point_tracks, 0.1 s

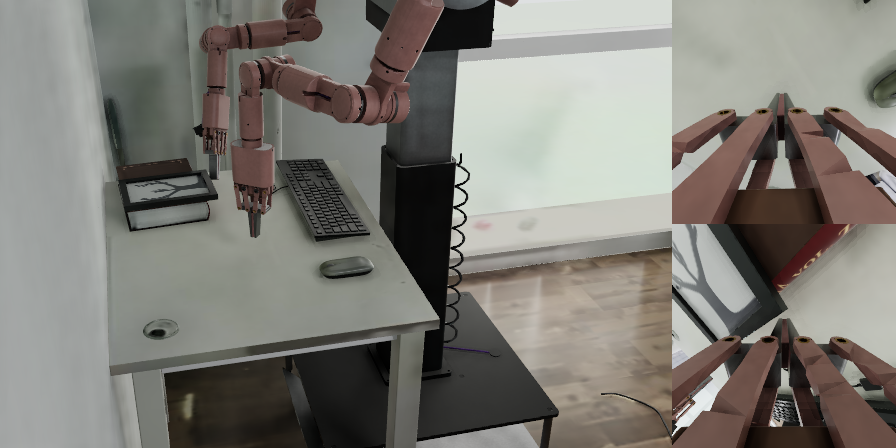R -295 -122 2028, -3 100 4, 30 -3 95, 0. L -168 11 1740, -1 89 45, 93 18 -33, 0. Base. Head 0 52. Camera 867, 0 -89 -45
0: (215.6, 123.9, 2.024)
1: (212.5, 173.4, 2.019)
2: (216.1, 173.7, 2.038)
10: (253.2, 176.5, 1.686)
11: (259.4, 230.3, 1.737)
12: (250.8, 228.5, 1.743)
base: (0.000, 0.000, 0.000)
head: (0.000, 0.901)

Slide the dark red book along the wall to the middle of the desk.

0: (213.5, 124.1, 2.026)
1: (211.2, 173.3, 2.015)
2: (213.4, 173.9, 2.035)
10: (253.2, 176.5, 1.686)
11: (259.4, 230.2, 1.737)
12: (250.8, 228.5, 1.743)
head: (0.000, 0.900)
